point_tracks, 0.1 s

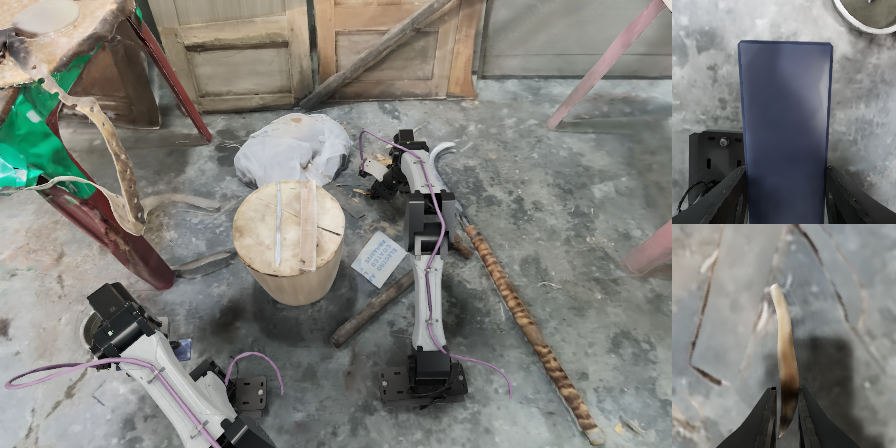R 119 -89 1140, -42 35 84, 48 -70 53, 12. L -376 268 773, -29 47 83, -15 -88 45, 43. Camera 968, -2 -52 -85
0: (396.7, 176.7, 1.040)
1: (372.7, 198.2, 1.132)
2: (377.1, 191.3, 1.149)
10: (145.8, 341.6, 0.672)
11: (154.6, 338.2, 0.787)
12: (152.6, 369.9, 0.758)

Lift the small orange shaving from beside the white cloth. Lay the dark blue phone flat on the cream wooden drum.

0: (402.0, 169.6, 0.969)
1: (374.5, 188.3, 1.065)
2: (378.1, 184.3, 1.075)
10: (154.1, 334.5, 0.655)
11: (162.7, 336.7, 0.764)
12: (160.4, 347.0, 0.756)
